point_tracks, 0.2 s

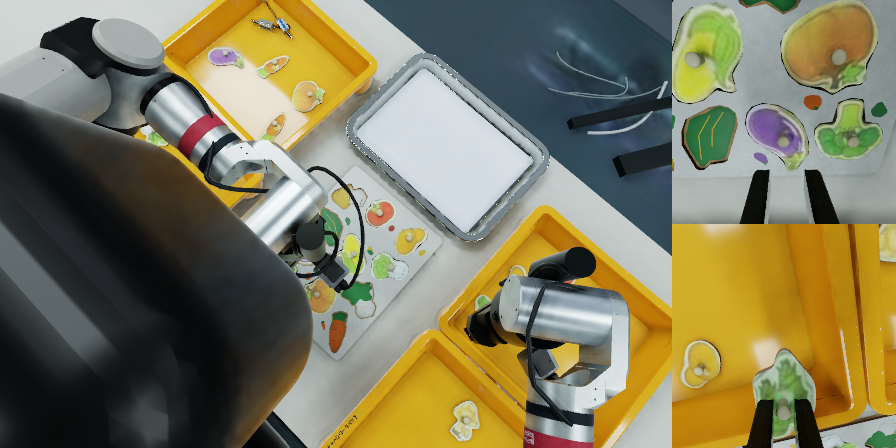R 259 155 749, 1 23 97, -87 48 -11, 10. L -69 41 812, 0 23 97, -66 73 -17, 21. Camera 855, 0 -22 -98
0: (519.7, 315.0, 0.632)
1: (498.9, 312.7, 0.750)
2: (483.9, 321.6, 0.747)
10: (292.0, 233.1, 0.695)
11: (290.3, 255.2, 0.808)
12: (305.6, 238.5, 0.815)

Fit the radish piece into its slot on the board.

0: (493.1, 296.8, 0.632)
1: (473.4, 298.0, 0.750)
2: (466.5, 307.5, 0.747)
10: (269.8, 212.5, 0.670)
11: (274.9, 240.4, 0.783)
12: (285.0, 218.5, 0.792)
